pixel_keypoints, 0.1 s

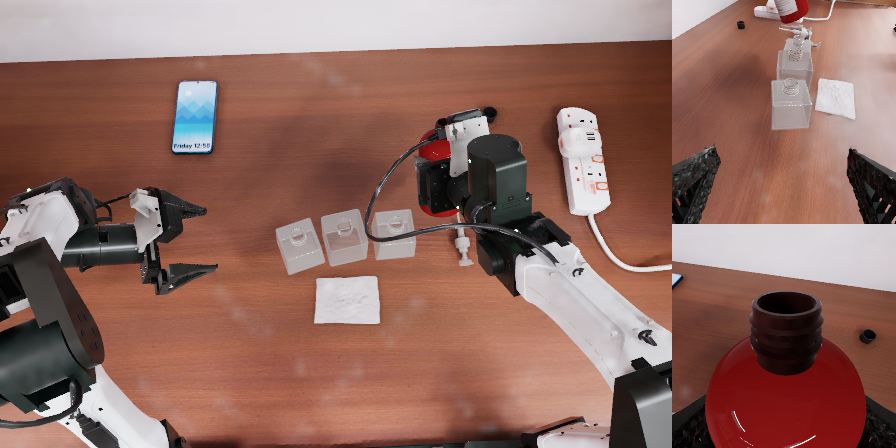R 155 -97 829, -23 -53 82, 96 -24 11, 65. L -197 23 836, 89 -4 46, 24 89 -39, 86. Camera 899, -1 -39 -92

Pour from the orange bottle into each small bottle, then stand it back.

R634464445572403447622388448 L282530500374575499363475501
